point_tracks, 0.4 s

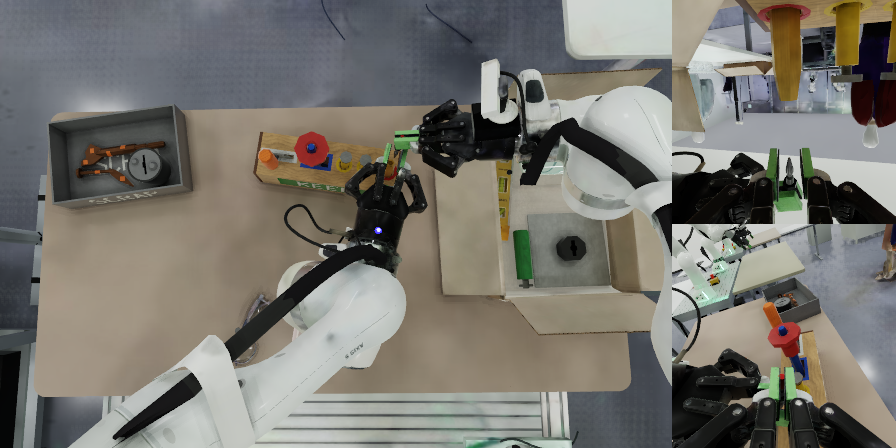R 104 -131 684, -97 0 24, 10 -90 42, 7. L 99 -116 721, 26 -92 28, -97 -26 2, 22. Camera 904, -1 -11 -99
0: (482.9, 136.4, 0.654)
1: (402.1, 147.4, 0.678)
2: (402.8, 133.3, 0.689)
10: (379.1, 221.0, 0.687)
11: (383.5, 150.9, 0.722)
12: (407.9, 157.4, 0.720)

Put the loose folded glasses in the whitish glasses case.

0: (482.5, 136.8, 0.656)
1: (402.0, 146.0, 0.682)
2: (402.5, 135.5, 0.690)
10: (377.5, 226.1, 0.685)
11: (382.1, 155.5, 0.719)
12: (406.5, 162.0, 0.718)
